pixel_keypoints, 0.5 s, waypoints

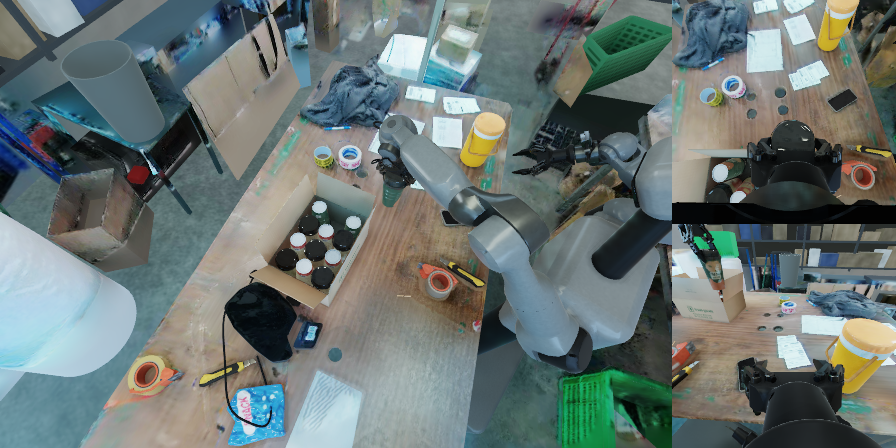R 693 -235 1248, -79 7 62, 29 -84 46, 89. L 198 -147 1062, 16 21 96, 88 42 -24, 83. Camera 1186, 0 -51 -86

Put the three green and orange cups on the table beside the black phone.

L586461673596485653576467654
